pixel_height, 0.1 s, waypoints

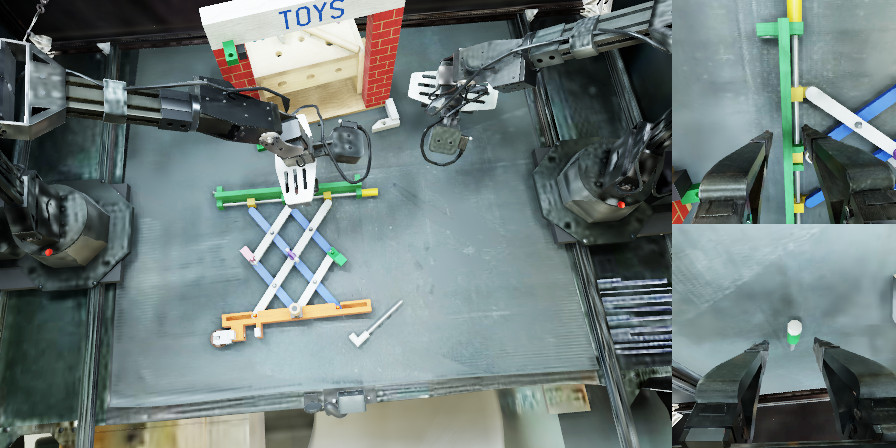R 202 781 513, 7 94 32, -98 1 20, 38. L -57 765 336, 22 98 3, 9 0 -100, 23. Camera 818, -1 95 32, 100 1 0

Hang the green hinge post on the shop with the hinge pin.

R442103026497502502501 L308188029500500502501
